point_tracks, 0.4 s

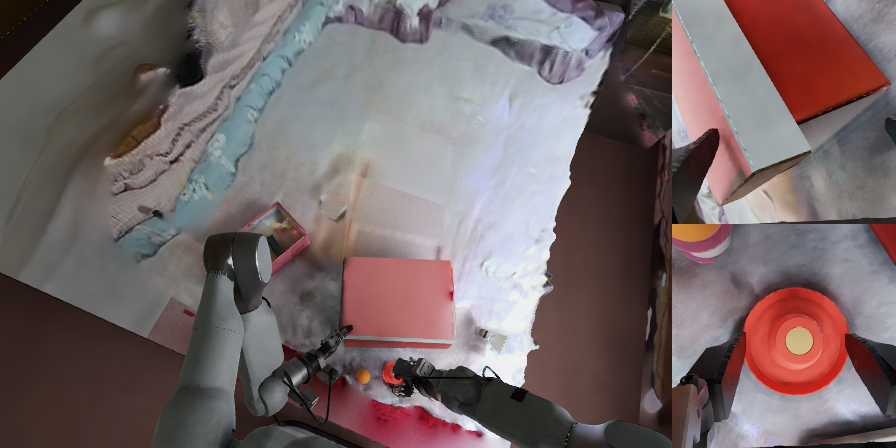R 171 439 1210, -35 21 91, 53 -76 38, 65. L 23 316 1172, 60 -27 75, -42 70 58, 100. Camera 1289, 0 -44 -90
0: (416.1, 379.8, 1.100)
1: (387.5, 387.4, 1.194)
2: (401.5, 361.3, 1.226)
10: (317.3, 357.2, 1.082)
11: (335.5, 346.7, 1.207)
12: (353.5, 323.8, 1.137)

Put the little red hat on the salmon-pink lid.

0: (417.3, 379.7, 1.090)
1: (389.9, 384.9, 1.186)
2: (401.3, 363.6, 1.212)
10: (317.3, 357.8, 1.083)
11: (335.4, 347.0, 1.208)
12: (353.6, 324.4, 1.138)
